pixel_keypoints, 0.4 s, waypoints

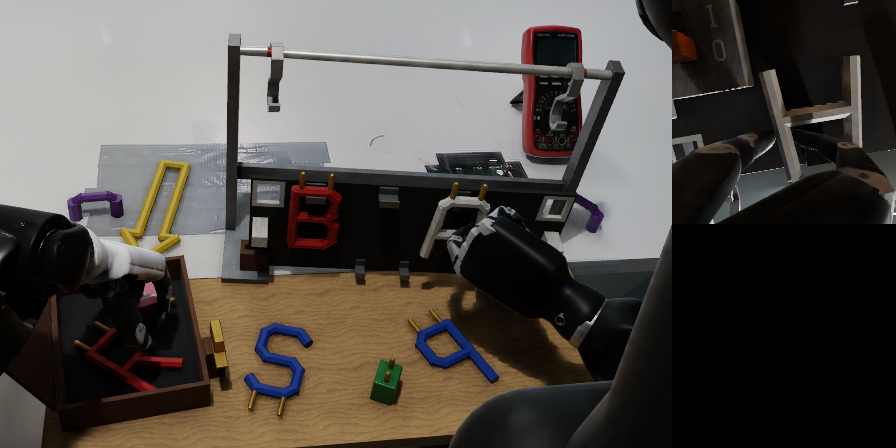R 155 4 889, -11 -50 86, -96 -16 -22, 12, tips -6 93 167, -6 132 175, -16 96 119, -34 97 119, -51 98 109. L -180 113 821, 14 85 51, 17 -53 83, 23, tips -14 95 169, -15 144 176, 1 103 122, 22 107 121, 38 110 118. Camera 719, 10 -71 -70

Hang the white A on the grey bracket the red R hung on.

R673587510650496507633491510t500500500i500500500 L289519500330647503313693497t500501500i500499500
